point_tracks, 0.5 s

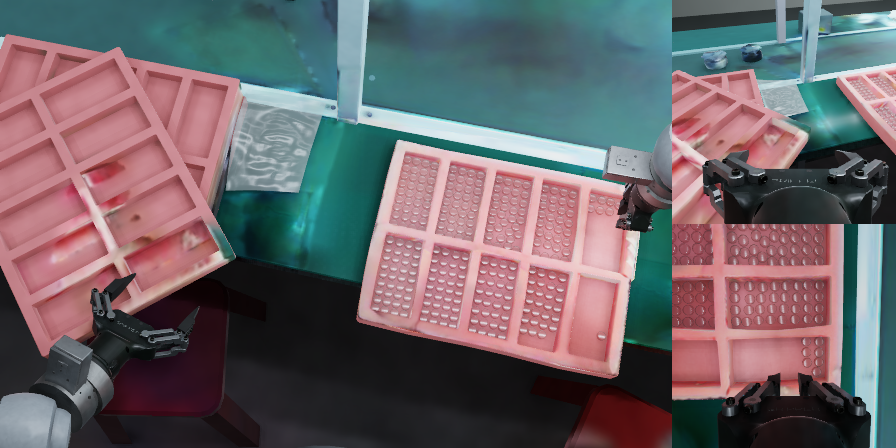R 451 -7 1252, 3 26 97, 23 -94 24, 20. L -236 92 1099, 37 -50 78, 89 44 -13, 102. Camera 1249, 0 -31 -95
0: (645.9, 197.8, 1.136)
1: (617.6, 231.5, 1.247)
2: (621.3, 207.8, 1.257)
10: (117.0, 343.6, 1.005)
11: (204.9, 309.9, 1.091)
12: (130.0, 270.6, 1.107)

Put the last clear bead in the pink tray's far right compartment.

0: (633.9, 279.5, 1.092)
1: (610.3, 311.4, 1.200)
2: (613.3, 286.6, 1.211)
